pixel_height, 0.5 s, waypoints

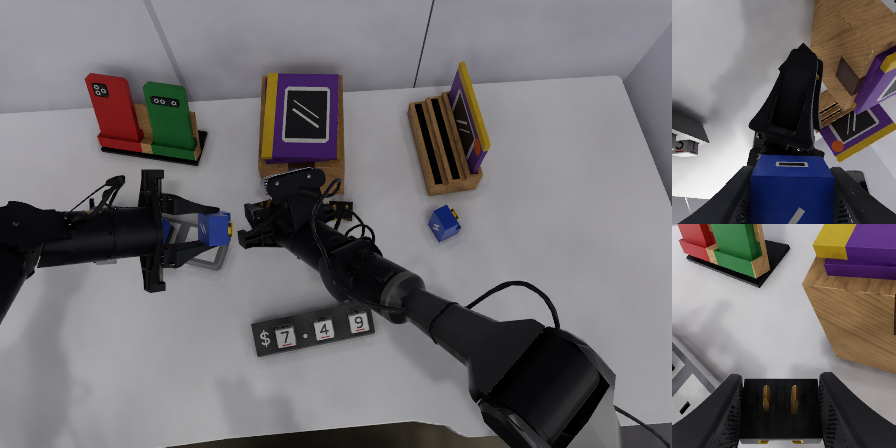R -106 719 314, -57 57 59, 82 38 43, 38. L -165 628 248, 73 61 31, 2 -48 88, 36. Camera 799, 0 93 37, 100 0 0

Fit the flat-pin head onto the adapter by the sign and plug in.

R269209159430543560488 L208226169500500500489
